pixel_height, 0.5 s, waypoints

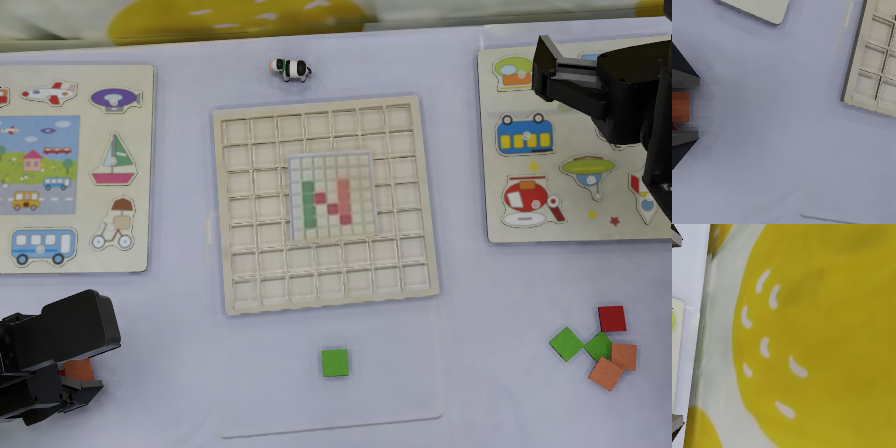R 221 621 311, -14 59 80, 98 -1 18, 107. L -248 803 47, 28 96 7, 31 -2 -95, 35. Camera 837, 0 97 23, 100 0 0

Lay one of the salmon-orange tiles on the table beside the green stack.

L090366017500501500498
